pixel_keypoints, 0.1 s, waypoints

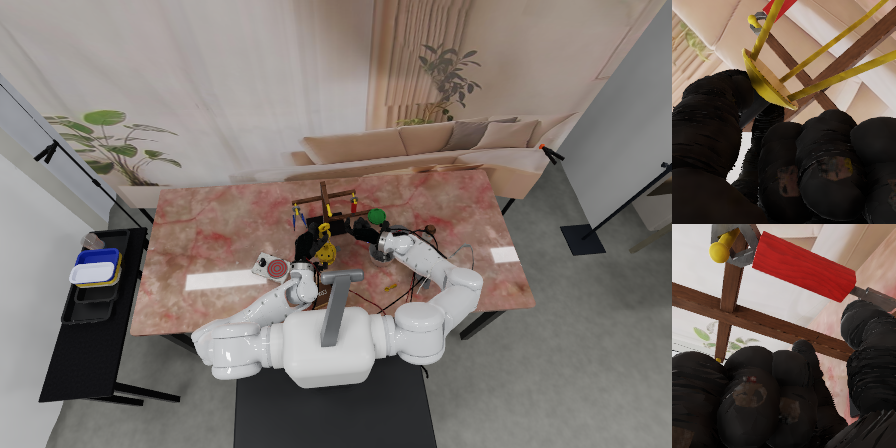R 76 -21 1477, -22 -58 79, 97 -7 22, 33, tips 8 -122 200, 6 -170 199, 8 -122 129, 21 -120 123, 32 -118 111. L -44 27 1325, 82 -52 23, -57 -70 43, 14, tips -2 126 187, -5 159 187, -1 122 125, 9 123 120, 18 125 101. Camera 1426, -2 -51 -86

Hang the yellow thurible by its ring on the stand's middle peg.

R526518500510493499525491501t501499500i501501500m500500500 L464527503492502497494508501t500500500i500500500
